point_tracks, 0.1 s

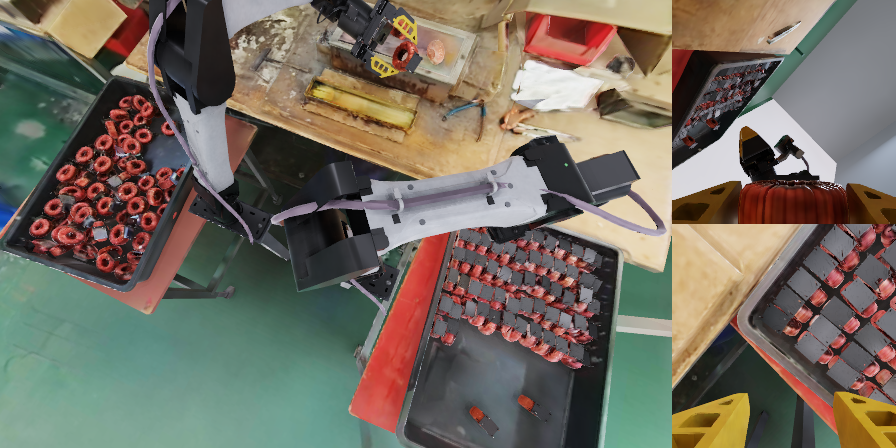R 297 -21 515, 30 4 95, 34 93 -15, 42. L 128 -328 524, 84 51 18, 52 -65 -55, 50. Camera 654, -1 -26 -96
0: (512.4, 206.0, 0.401)
1: (485.0, 198.0, 0.520)
2: (498.7, 227.9, 0.511)
10: (350.9, 14.6, 0.502)
11: (414.4, 36.3, 0.505)
12: (390.8, 72.3, 0.543)

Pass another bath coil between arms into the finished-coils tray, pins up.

0: (504.5, 179.7, 0.400)
1: (461.6, 161.2, 0.511)
2: (479.6, 186.6, 0.521)
10: (350.9, 14.0, 0.493)
11: (408.1, 47.7, 0.503)
12: (398.7, 62.2, 0.516)
